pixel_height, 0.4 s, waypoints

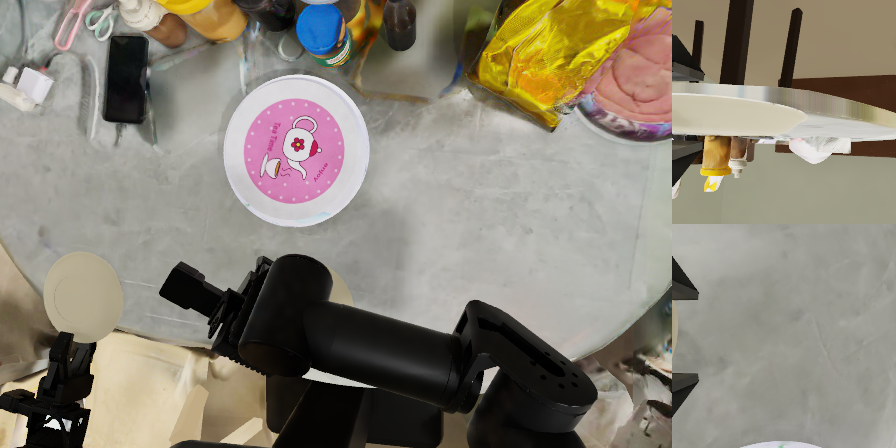R -275 671 -119, -34 91 23, 55 0 83, 56. L -668 702 -255, 11 17 98, 2 -98 17, 47. Camera 712, -19 98 -4, 98 19 0

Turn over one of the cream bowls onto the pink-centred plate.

R253280035500499499501 L077337010500500500499
